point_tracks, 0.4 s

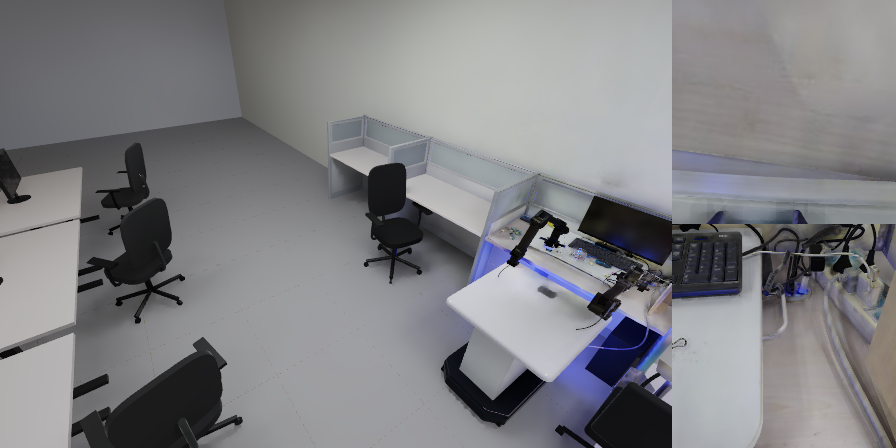R 1907 365 1999, 81 2 59, 52 46 -72, 69. L 1688 205 2475, -2 85 53, -72 -37 58, 25. Camera 1573, 0 -84 -54
0: (628.8, 282.7, 1.928)
1: (625.3, 276.9, 2.031)
2: (642.1, 285.2, 1.966)
10: (554.6, 237.4, 2.412)
11: (545.6, 248.7, 2.488)
12: (552.0, 251.1, 2.462)

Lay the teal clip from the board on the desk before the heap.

0: (628.8, 282.7, 1.928)
1: (625.3, 276.9, 2.031)
2: (642.2, 285.2, 1.966)
10: (555.0, 236.4, 2.408)
11: (546.5, 248.0, 2.482)
12: (551.3, 249.8, 2.462)
